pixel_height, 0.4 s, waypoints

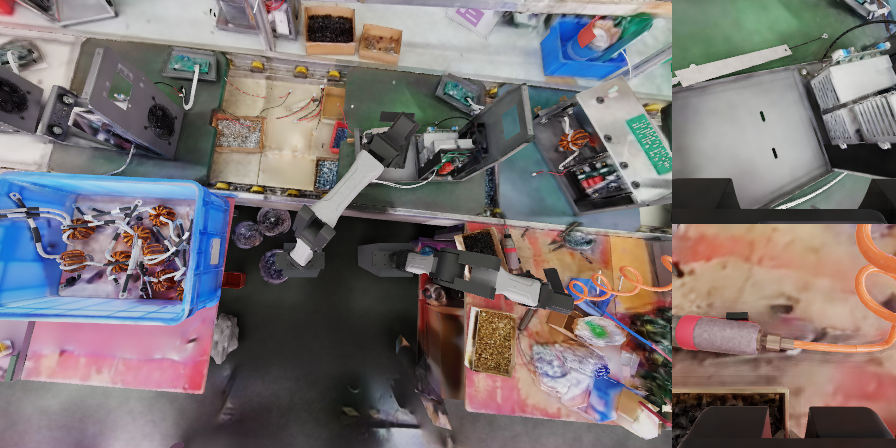R 630 792 -115, 54 84 10, 22 -3 -97, 3. L 227 691 293, 46 80 40, 88 -37 -29, 33. Camera 898, 4 99 12, 100 -4 0

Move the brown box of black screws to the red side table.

R497299110489524505497 L368152219501510511502
